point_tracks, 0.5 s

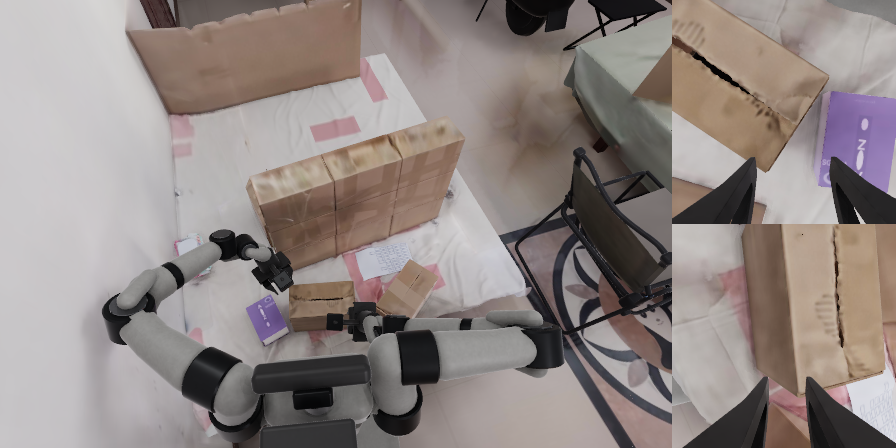R 41 270 1068, -40 13 91, 4 -99 16, 23. L -157 185 1099, 31 75 59, -79 55 -28, 45. Camera 1228, -2 -54 -84
0: (370.7, 322.9, 0.959)
1: (350.1, 326.2, 1.064)
2: (350.6, 310.6, 1.071)
10: (265.6, 258.5, 1.028)
11: (273.6, 293.3, 1.090)
12: (292.0, 280.1, 1.108)

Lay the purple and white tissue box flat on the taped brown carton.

0: (341.4, 323.7, 0.957)
1: (326.0, 327.8, 1.064)
2: (324.5, 315.2, 1.069)
10: (245.6, 253.3, 1.119)
11: (243.2, 289.2, 1.162)
12: (262.4, 281.1, 1.191)
